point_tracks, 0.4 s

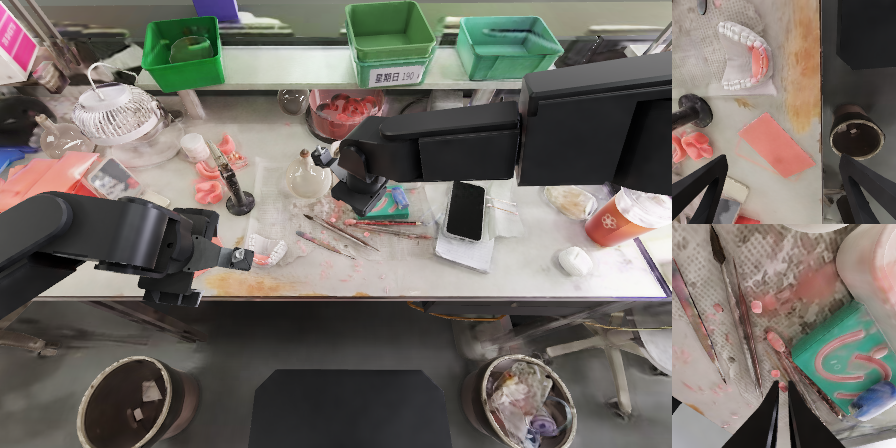R 48 -26 573, 2 51 86, 61 -69 40, 7. L -207 59 469, 2 27 96, -12 96 -27, 85. Base. Camera 538, -2 -51 -86
0: (364.9, 168.3, 0.470)
1: (356.8, 215.2, 0.567)
2: (364.9, 205.8, 0.578)
10: (158.6, 246.3, 0.353)
11: (195.4, 295.8, 0.455)
12: (211.7, 229.6, 0.483)
base: (0.000, 0.000, 0.000)

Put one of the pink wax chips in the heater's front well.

0: (362.6, 142.5, 0.485)
1: (355.9, 191.7, 0.583)
2: (362.3, 184.5, 0.592)
10: (158.7, 246.3, 0.353)
11: (195.5, 296.1, 0.455)
12: (211.9, 229.4, 0.483)
